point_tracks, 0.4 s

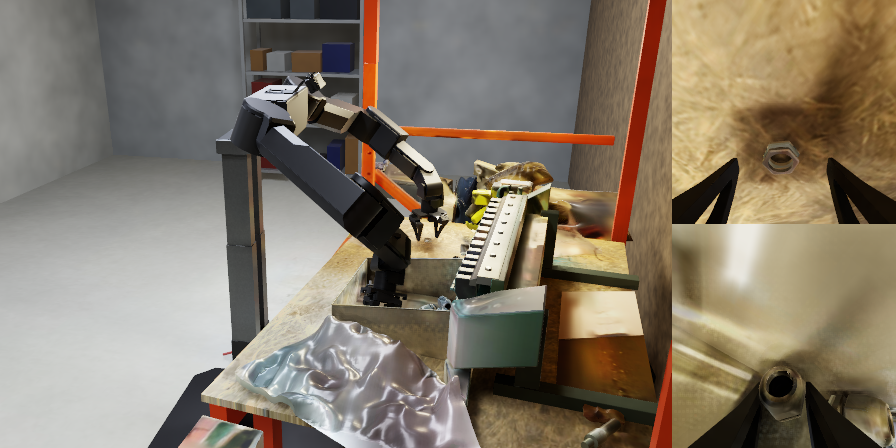R 103 252 1557, -17 97 -15, 93 21 29, 32. L 309 40 2155, -1 93 36, -93 13 -36, 68. Base. Camera 797, 0 -94 -34
0: (386.0, 278.8, 1.575)
1: (368.5, 325.7, 1.549)
2: (388.0, 329.1, 1.564)
10: (429.8, 202.2, 2.112)
11: (416.0, 237.7, 2.139)
12: (438.9, 234.2, 2.170)
base: (0.000, 0.000, 0.000)

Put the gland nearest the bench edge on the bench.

0: (391.5, 250.8, 1.574)
1: (379.7, 298.4, 1.559)
2: (387.3, 299.8, 1.564)
10: (432.1, 190.8, 2.075)
11: (417.0, 226.7, 2.102)
12: (440.7, 223.9, 2.134)
base: (0.000, 0.000, 0.001)
